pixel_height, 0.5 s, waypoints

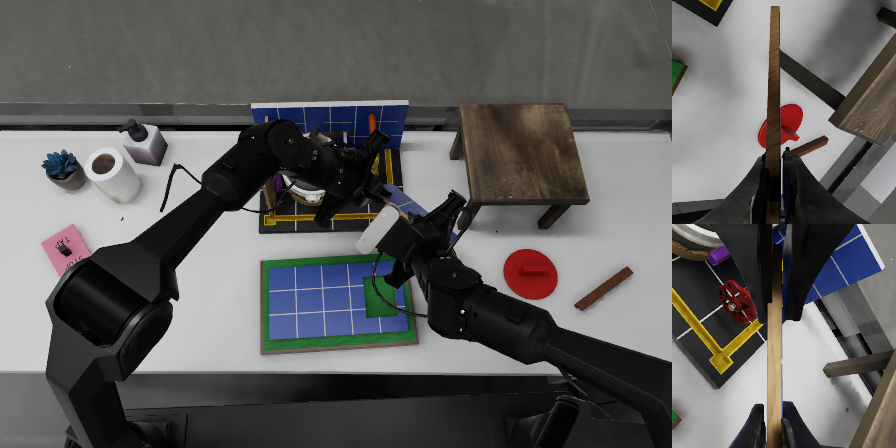R 116 650 303, -8 64 76, 56 -60 57, 6. L 67 646 348, 67 74 10, 57 -59 57, 6. Camera 849, 0 91 42, 100 0 0

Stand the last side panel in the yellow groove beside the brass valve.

R413220200500499499494 L379193204499500500515
